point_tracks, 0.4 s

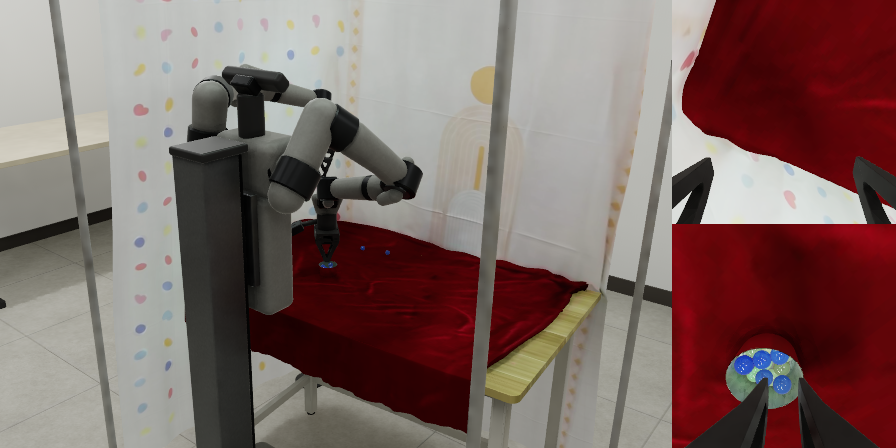R -27 94 2003, 0 94 35, -8 -34 94, 19. L -39 -163 2188, 0 94 35, -9 35 -93, 89. Camera 825, 0 -94 -34
0: (326.7, 217.4, 1.962)
1: (327.1, 259.4, 1.985)
2: (326.2, 254.1, 2.021)
10: (323.2, 134.6, 2.146)
11: (321.7, 177.1, 2.137)
12: (325.2, 167.3, 2.239)

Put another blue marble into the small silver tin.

0: (331.9, 206.0, 1.938)
1: (332.3, 248.8, 1.960)
2: (331.2, 243.5, 1.997)
10: (326.1, 138.3, 2.143)
11: (324.3, 178.9, 2.155)
12: (328.5, 172.9, 2.216)
